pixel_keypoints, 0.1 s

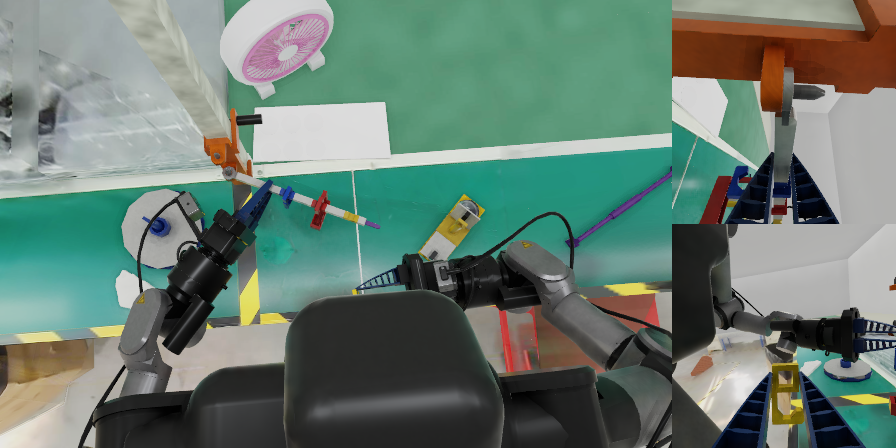R 47 122 945, -98 12 -16, -16 -95 27, 26. L -117 -61 989, 57 -81 15, -7 -22 -97, 14. Camera 1147, 0 -17 -99

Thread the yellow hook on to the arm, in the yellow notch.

R601577513534581513535564505 L392531500432445507434450493
